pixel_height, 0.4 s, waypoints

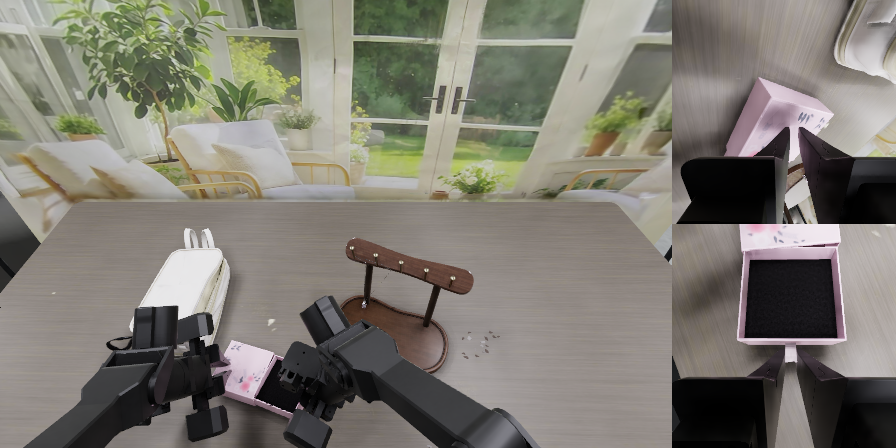R -40 645 253, -36 92 14, 39 1 92, 9. L -201 632 298, 28 82 50, -26 -44 86, 8. Camera 681, 0 68 73, 100 0 0

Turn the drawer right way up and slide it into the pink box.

R308393026504493510498
